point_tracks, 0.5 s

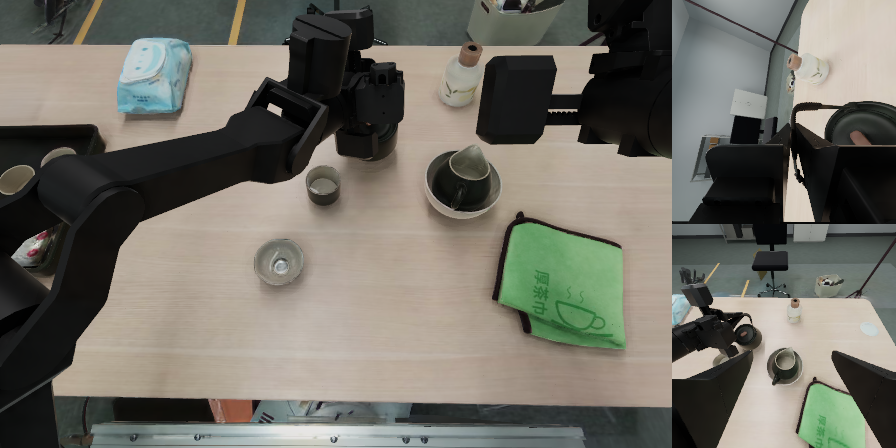R 204 -120 337, -1 -40 92, 100 -1 1, 86. L 57 -218 529, 51 -56 65, 11 79 60, 3. Camera 523, -1 -45 -89
0: (663.3, 108.4, 0.226)
1: (497.9, 95.9, 0.336)
2: (610.5, 95.1, 0.337)
10: (332.6, 103.9, 0.450)
11: (375.1, 83.7, 0.535)
12: (374.4, 67.7, 0.522)

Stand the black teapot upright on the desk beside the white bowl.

0: (663.4, 108.3, 0.226)
1: (498.0, 95.8, 0.336)
2: (610.5, 95.0, 0.337)
10: (355.5, 121.9, 0.440)
11: (399.4, 99.6, 0.522)
12: (399.8, 85.5, 0.510)
